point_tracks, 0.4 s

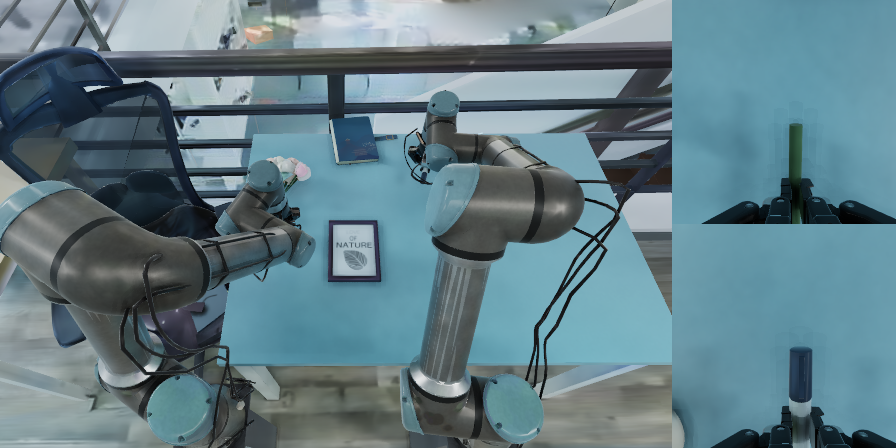R 290 -182 1247, 6 38 92, -96 -24 17, 17. L -167 2 1151, -2 36 93, -99 12 -7, 10. Camera 1012, 0 -54 -84
0: (432.1, 146.6, 1.137)
1: (431.7, 168.8, 1.244)
2: (420.3, 166.3, 1.250)
10: (275.0, 208.7, 1.039)
11: (274.9, 225.3, 1.149)
12: (284.9, 224.1, 1.152)

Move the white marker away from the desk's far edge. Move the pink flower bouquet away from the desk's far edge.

0: (438.6, 177.6, 1.082)
1: (434.8, 197.2, 1.191)
2: (428.3, 195.6, 1.195)
10: (276.7, 222.9, 1.042)
11: (278.1, 237.8, 1.153)
12: (284.8, 237.0, 1.155)
